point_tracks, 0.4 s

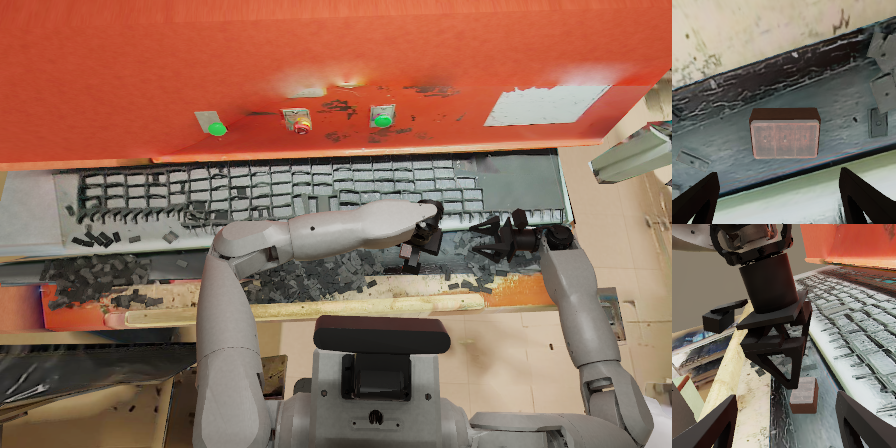R 363 38 1224, -100 -3 1, 3 -79 61, 61. L 215 61 1284, 1 37 93, -96 -26 12, 74. Camera 1351, 0 -38 -93
0: (521.6, 240.0, 1.222)
1: (477.8, 251.6, 1.199)
2: (473.1, 226.3, 1.248)
10: (421.5, 230.6, 1.173)
11: (398.0, 241.6, 1.290)
12: (431.5, 250.7, 1.279)

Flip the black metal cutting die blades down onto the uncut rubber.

0: (521.6, 240.0, 1.222)
1: (477.8, 251.8, 1.199)
2: (473.0, 226.1, 1.249)
10: (416.7, 238.5, 1.216)
11: (393.7, 248.5, 1.333)
12: (426.7, 257.3, 1.323)
